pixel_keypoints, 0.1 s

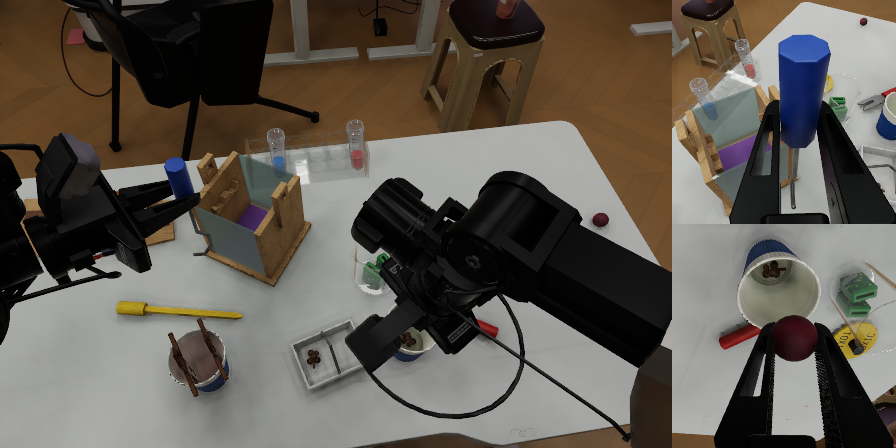R 93 110 550, -10 42 90, -62 -74 27, 22. L -166 -34 491, 77 -40 49, 62 66 -43, 20. Camera 688, 0 -55 -84

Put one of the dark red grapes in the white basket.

R575606535560673521542636523 L233523500353463509345445492
